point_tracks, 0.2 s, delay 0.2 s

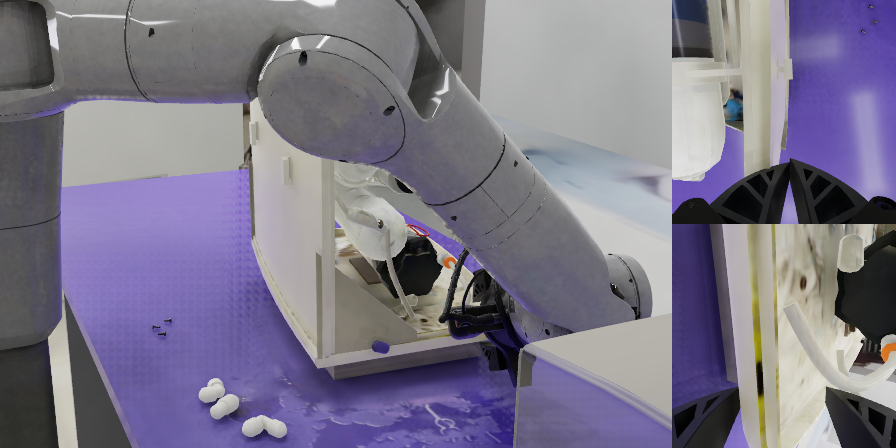R 178 113 1000, -18 18 97, -14 -98 16, 49. L -125 -194 1166, 3 94 35, -97 11 -22, 10. Camera 468, 1 -95 -31
0: (530.0, 312.3, 0.884)
1: (493.6, 350.2, 0.995)
2: (483.5, 291.7, 1.005)
10: (237.8, -10.3, 1.124)
11: (232.6, 81.7, 1.163)
12: (254.8, 80.0, 1.169)

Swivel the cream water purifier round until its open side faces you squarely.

0: (527.1, 313.1, 0.882)
1: (491.4, 348.0, 0.993)
2: (482.3, 293.2, 1.003)
10: (238.9, -10.8, 1.124)
11: (237.8, 80.8, 1.165)
12: (252.4, 79.7, 1.169)
